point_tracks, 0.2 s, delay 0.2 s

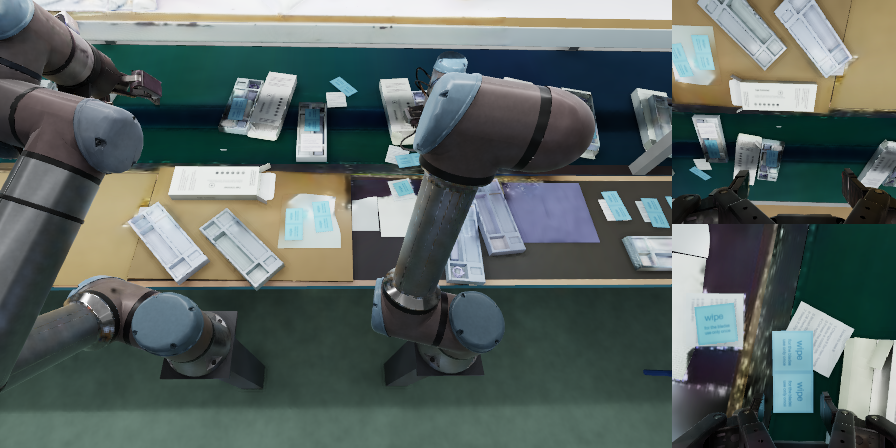R 276 -239 1144, -2 51 86, -20 -85 49, 58. L -391 -240 689, -3 -2 100, -100 3 -3, 88. Camera 930, 2 -49 -87
0: (431.8, 121.0, 1.041)
1: (426.2, 158.6, 1.125)
2: (418.5, 140.4, 1.164)
10: (92.4, 74.6, 0.569)
11: (104.7, 99.7, 0.687)
12: (161.4, 98.8, 0.690)

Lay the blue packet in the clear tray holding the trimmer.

0: (430.7, 123.5, 1.051)
1: (425.2, 160.6, 1.135)
2: (417.6, 142.5, 1.174)
